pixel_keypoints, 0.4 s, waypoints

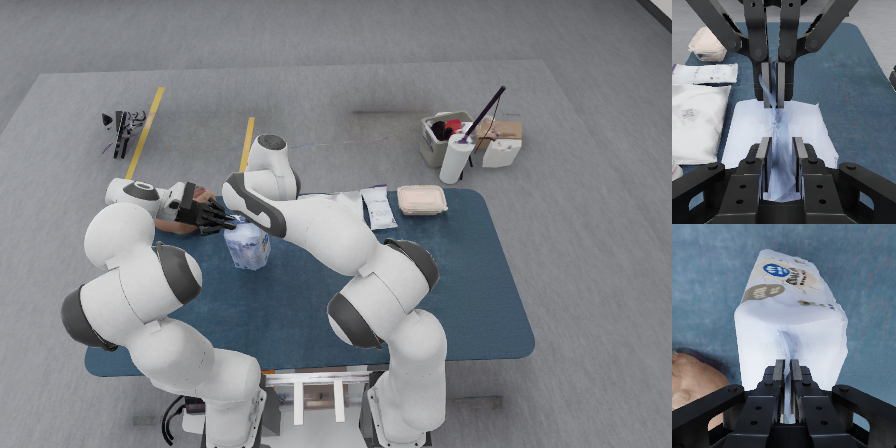R -266 -21 1132, -34 54 77, 6 83 -55, 4. L -328 -4 1141, 85 26 45, 4 83 -56, 16. Camera 1258, 1 -56 -83

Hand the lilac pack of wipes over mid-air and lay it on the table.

R421455500414487498414492502 L356481500395499504396492496
